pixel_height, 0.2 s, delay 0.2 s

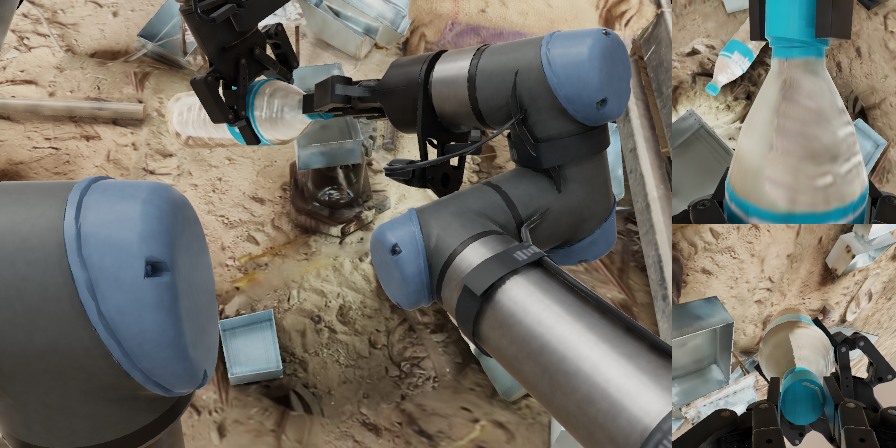R 8 532 513, -69 59 43, -73 -57 -38, 31. L -52 603 548, 42 83 -38, -57 -9 -82, 74. Camera 879, 3 83 56, 100 -4 0

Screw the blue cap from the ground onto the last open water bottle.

R326106349500500500469 L274124276500500500460
